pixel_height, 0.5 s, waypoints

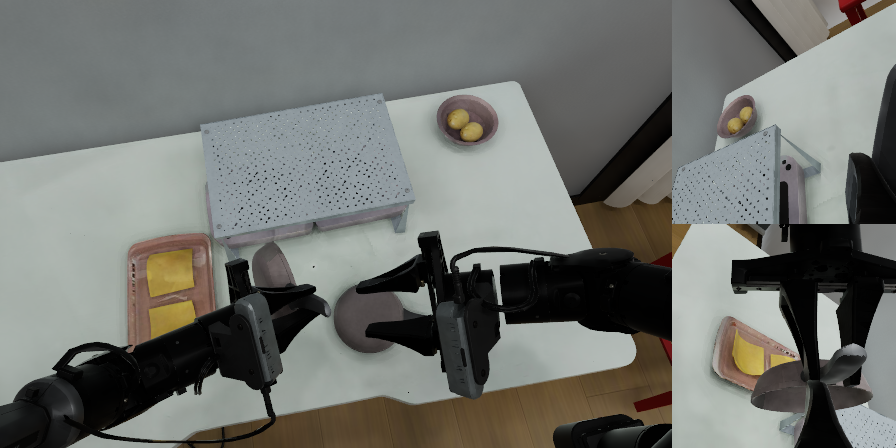R 39 528 147, -93 36 2, -21 -59 78, 43. L -34 579 169, 81 35 47, 19 59 -78, 20. Camera 859, 0 91 42, 100 0 0

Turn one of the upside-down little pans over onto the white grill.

R324308310501502499499 L306302281500500500480
